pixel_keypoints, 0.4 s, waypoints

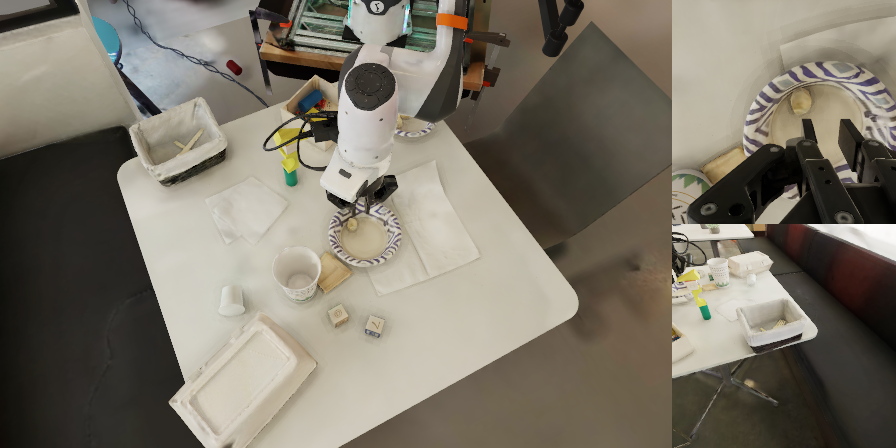R 48 -31 919, 0 46 89, 98 -17 8, 25. Camera 890, 0 -45 -89

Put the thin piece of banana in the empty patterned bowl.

R519453549506501542528493544
